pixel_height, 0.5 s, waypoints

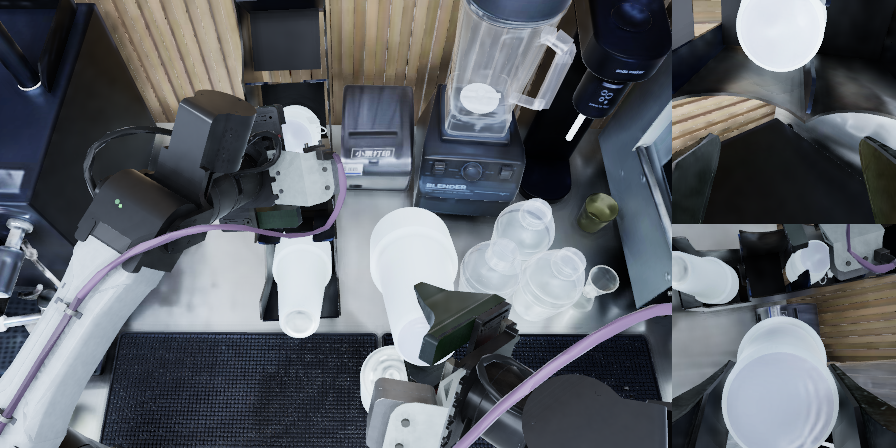R 64 493 147, -72 36 60, 17 -74 65, 56. L -120 601 391, 32 66 68, 13 68 -72, 87. Camera 948, -1 89 45, 100 2 0

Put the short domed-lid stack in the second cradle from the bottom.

R449323462502506502459 L275154339508504506500
